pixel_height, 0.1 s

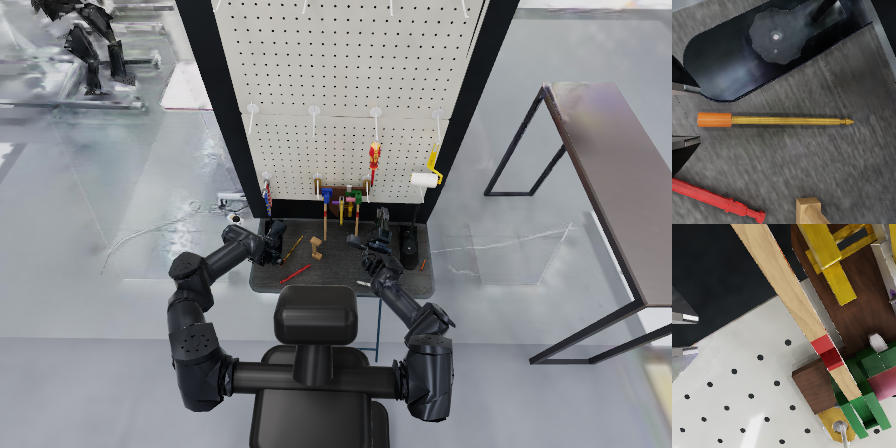R 180 1120 800, 17 -24 96, 46 -84 -29, 18. L -231 1307 694, 15 95 28, 88 1 -48, 32. Camera 1369, 0 83 55, 100 -1 0

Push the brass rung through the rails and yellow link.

R382212249500500500501 L278263043500501500499
